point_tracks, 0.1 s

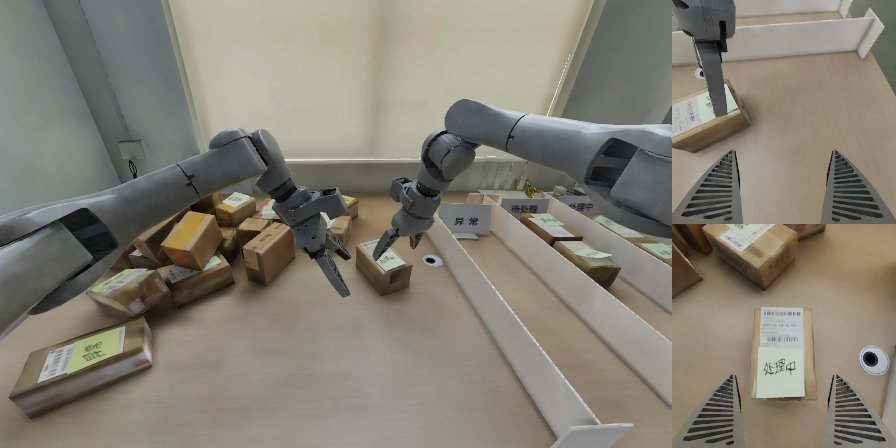R 169 78 781, -14 66 74, 91 -21 36, 119. L 23 119 651, 52 75 41, -6 51 -86, 119. Base. Camera 595, 0 -86 -51
0: (409.0, 223.6, 0.692)
1: (374.1, 257.2, 0.756)
2: (414.1, 245.1, 0.806)
10: (318.5, 236.7, 0.602)
11: (344.7, 294.4, 0.592)
12: (346.5, 255.8, 0.711)
base: (0.000, 0.000, 0.000)

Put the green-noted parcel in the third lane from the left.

0: (407.9, 229.3, 0.703)
1: (374.0, 262.4, 0.766)
2: (413.5, 249.9, 0.816)
10: (318.4, 236.7, 0.602)
11: (344.6, 294.4, 0.592)
12: (346.4, 255.8, 0.711)
